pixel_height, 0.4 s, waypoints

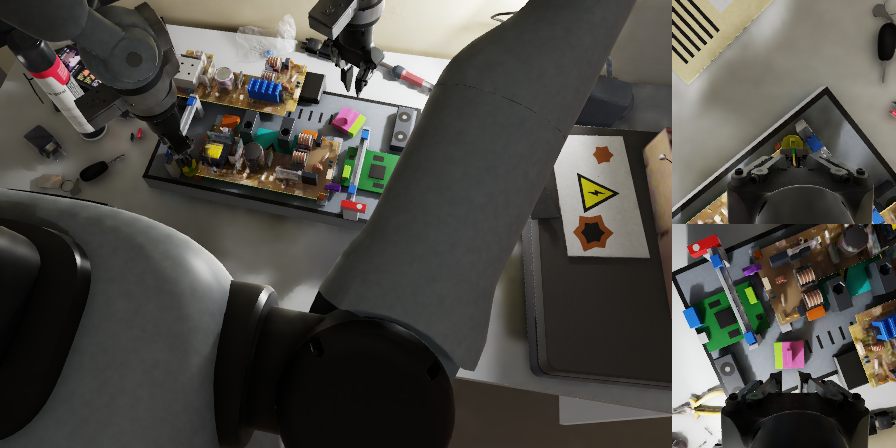R 30 716 561, 0 100 0, -82 0 57, 18. L -261 778 453, 1 100 1, -61 0 79, 4. Camera 865, 0 92 40, 100 0 0

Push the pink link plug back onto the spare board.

R353088149500496500501 L187164089499557501496
